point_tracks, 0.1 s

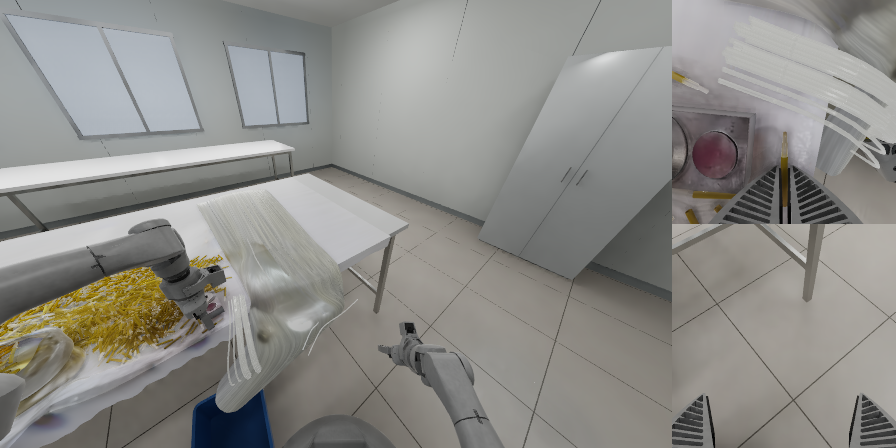R 239 503 785, -2 46 89, 100 3 1, 119. L -416 334 638, -1 84 54, 77 35 -54, 6. Base. Camera 644, 1 -84 -54
0: (405.0, 351.9, 0.679)
1: (377.9, 347.6, 0.785)
2: (412.2, 348.4, 0.786)
10: (195.9, 302.6, 0.573)
11: (211.3, 327.8, 0.631)
12: (208.1, 322.9, 0.645)
base: (0.000, 0.000, 0.000)

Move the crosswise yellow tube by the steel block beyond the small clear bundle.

0: (405.0, 352.0, 0.679)
1: (377.9, 347.6, 0.785)
2: (412.1, 348.5, 0.786)
10: (194.9, 302.2, 0.569)
11: (210.1, 327.2, 0.627)
12: (207.5, 323.4, 0.638)
